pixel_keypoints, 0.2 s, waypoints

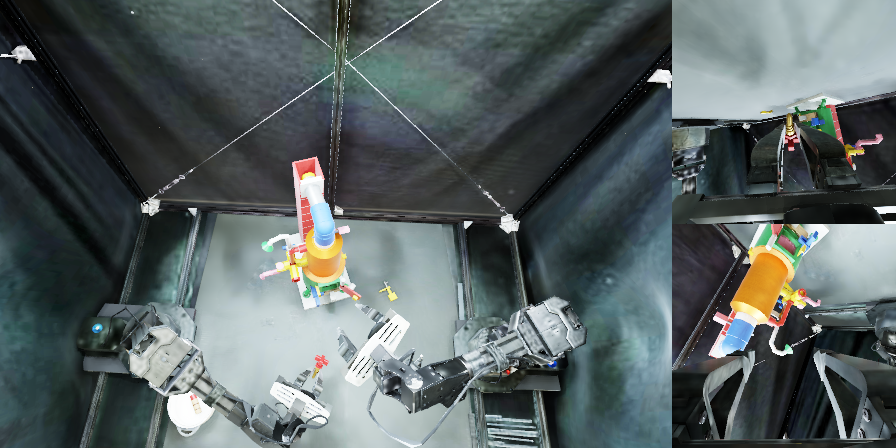R 30 194 839, -42 -33 85, -64 76 -2, 52. L -52 384 1078, 28 -36 89, -88 -47 9, 12. Camera 1226, 4 -44 -90

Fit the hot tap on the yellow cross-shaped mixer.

R552740493528666496513709499 L464764493482704482489711484
